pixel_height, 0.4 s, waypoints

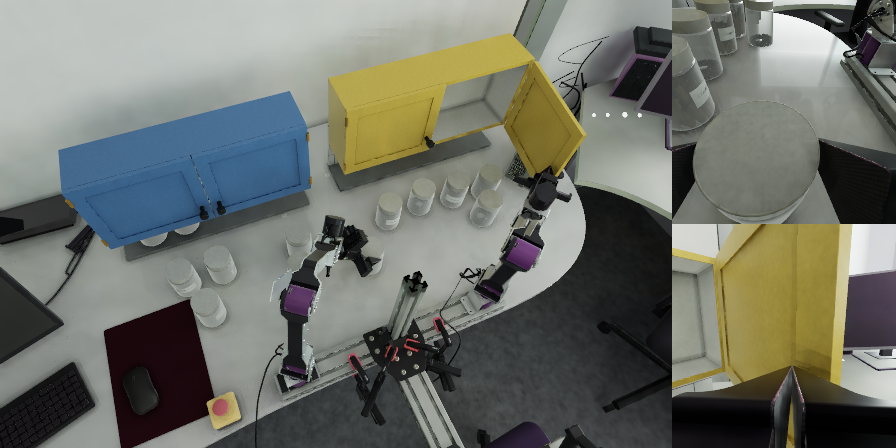R 657 1026 847, 48 0 88, 88 0 -48, 0. L 122 1175 647, 76 58 29, 37 -1 -93, 77. Camera 1273, 1 85 53, 100 -1 0

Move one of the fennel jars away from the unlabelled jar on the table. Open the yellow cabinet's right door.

R549168250501500499500 L372250097500500500460
